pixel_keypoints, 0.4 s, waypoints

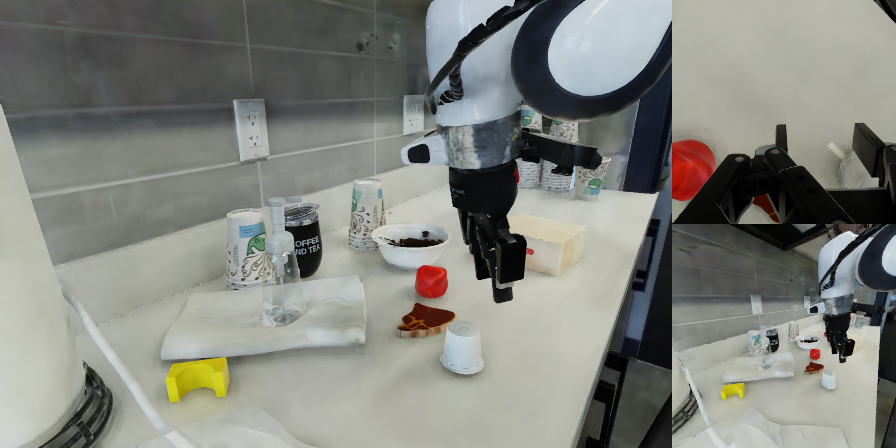R 204 77 500, 23 90 37, 5 37 -93, 54. Camera 314, -4 -95 -31

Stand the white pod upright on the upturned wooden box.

R634465388623590399630645356
